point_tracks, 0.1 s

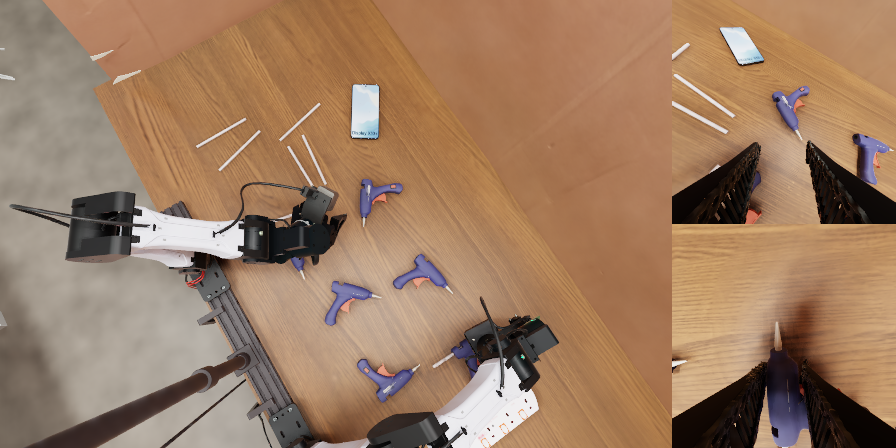R 338 267 936, 12 8 99, 47 87 -13, 31. L -5 -24 911, 57 -39 72, 80 47 -38, 45. Camera 999, 1 -21 -98
0: (494.2, 350.1, 0.818)
1: (474.8, 328.4, 0.940)
2: (486.2, 348.2, 0.933)
10: (300.0, 234.9, 0.825)
11: (345.2, 219.9, 0.899)
12: (322.4, 206.9, 0.924)

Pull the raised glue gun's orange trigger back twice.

0: (489.8, 349.2, 0.832)
1: (474.4, 335.7, 0.952)
2: (479.1, 343.3, 0.949)
10: (309.2, 231.8, 0.835)
11: (344.5, 206.3, 0.916)
12: (318.9, 199.1, 0.934)
